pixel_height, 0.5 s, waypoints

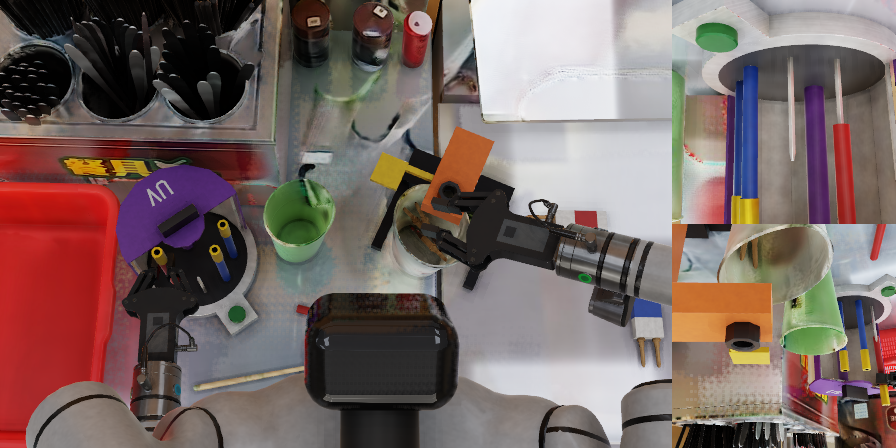R 112 918 324, -87 34 36, -38 0 -92, 25. L -216 1070 318, -4 18 98, -100 0 -4, 11. Camera 1220, 0 95 33, 100 0 0

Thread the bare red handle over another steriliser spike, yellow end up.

R439219302500500500501 L166266138500500500489
